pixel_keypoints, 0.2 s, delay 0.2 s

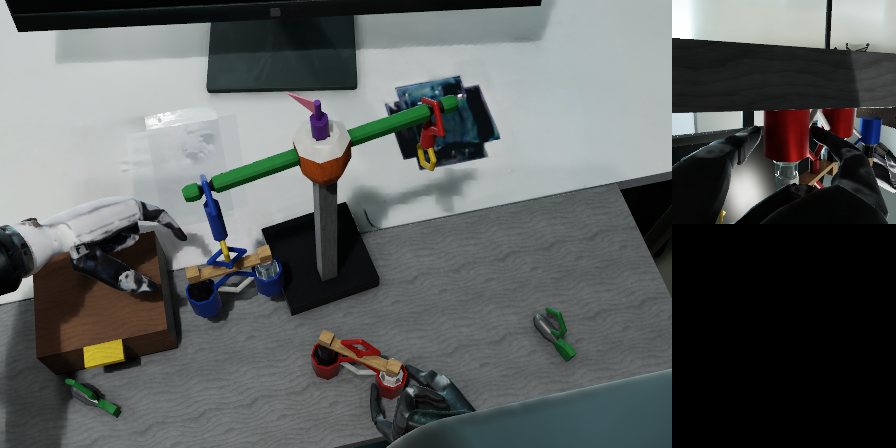R 69 186 858, -45 -62 64, -88 42 -21, 38, tips 3 84 174, 5 145 186, -7 91 119, -27 92 121, -46 95 119. L -194 44 821, 67 57 47, 39 -81 43, 58, tips 13 93 166, 16 171 169, 22 103 108, 41 105 108, 58 110 104. Camera 868, 0 -48 -88

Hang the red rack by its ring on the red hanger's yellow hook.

R613856500573720498541745502t500501500i500497500 L236454483344504486308597481t500501500
